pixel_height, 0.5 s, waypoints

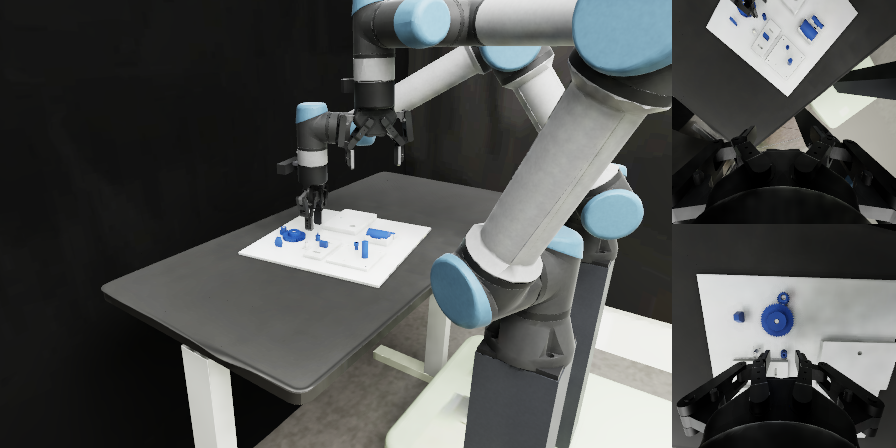R -60 467 1211, 0 100 0, 44 0 90, 40. L 74 239 931, 3 100 -3, 98 -2 22, 85. Camera 527, 0 37 93, 100 0 0

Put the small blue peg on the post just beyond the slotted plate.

R318222058500502500500 L375164288
